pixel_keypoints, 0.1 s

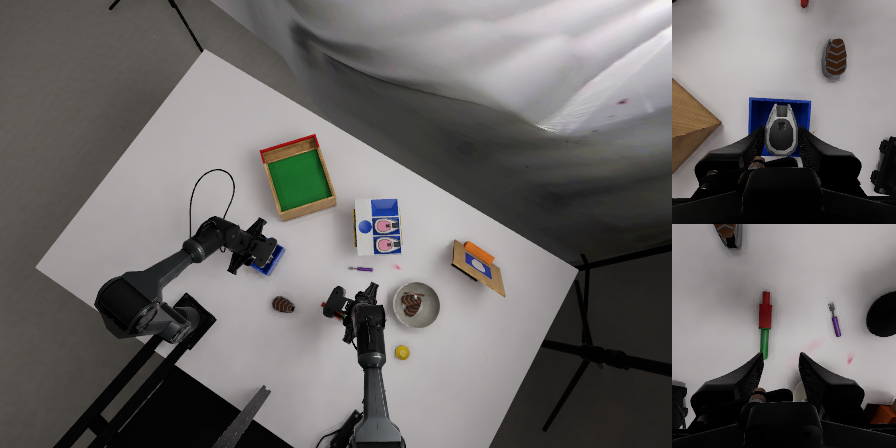R 56 235 1055, -7 16 98, 47 -87 18, 46. L -219 81 1104, 23 32 92, -48 86 -18, 41. Camera 1187, 0 -19 -98

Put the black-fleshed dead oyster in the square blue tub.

R491630511484646509496609511 L405524520422546522426537515
